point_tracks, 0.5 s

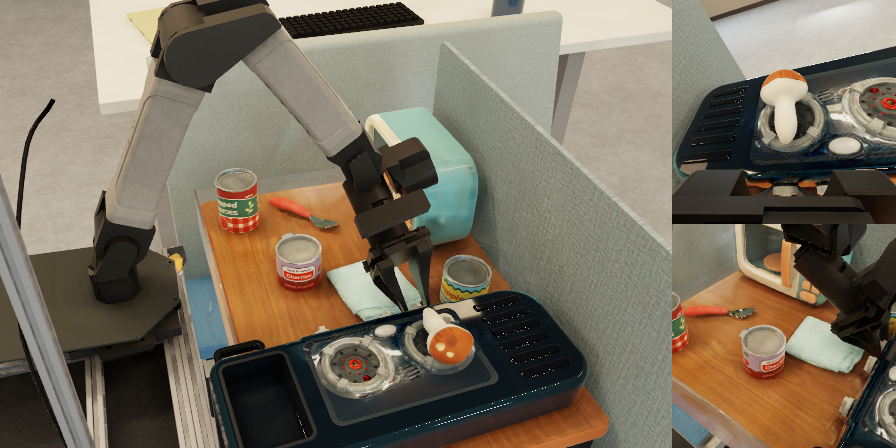R 111 118 931, 40 89 -24, -92 38 -11, 25. Camera 692, 1 -79 -62
0: (380.7, 232.3, 0.959)
1: (431.9, 303.6, 0.933)
2: (402.0, 316.7, 0.928)

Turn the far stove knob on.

0: (368.6, 240.4, 0.973)
1: (428.2, 301.3, 0.933)
2: (402.6, 318.7, 0.936)
